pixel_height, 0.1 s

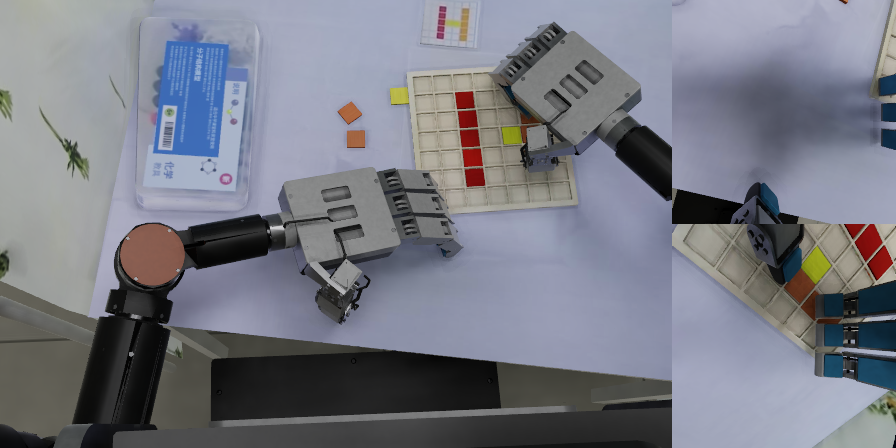R 276 886 405, 31 95 5, 8 3 -100, 29, tips -99 -65 136, -96 -107 133, -71 -123 129, -44 -138 126. L 34 874 187, -14 98 -12, 66 19 73, 141, tips -105 37 147, -155 202 129, -125 219 128, -93 232 128. Camera 907, 0 96 28, 100 0 0

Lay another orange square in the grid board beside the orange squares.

R535124024500500500503t500500500i500500500m500500500r500500500 L362277033500500500501t500500500m500500500r500500500
